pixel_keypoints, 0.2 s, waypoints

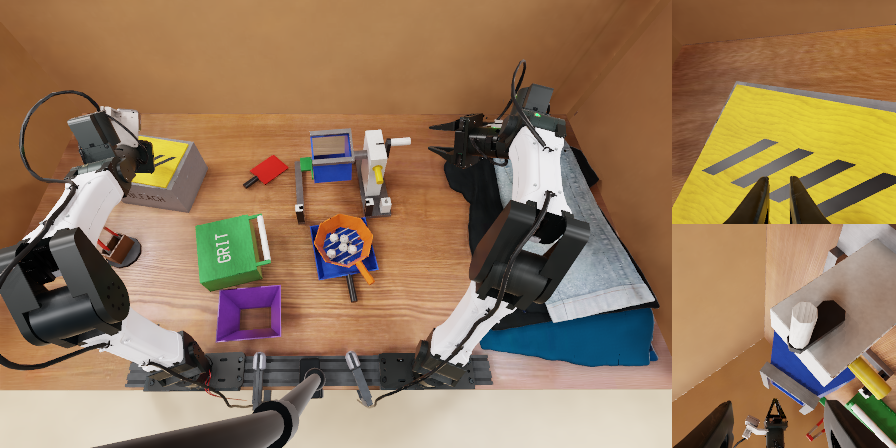R 219 -190 734, -71 -24 67, 8 91 42, 43. L -471 -175 777, -31 -40 86, 94 -2 33, 11. Camera 805, 0 -46 -89

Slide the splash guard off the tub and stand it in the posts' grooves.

R653379500599348498598395502 L274392505294380505283381510
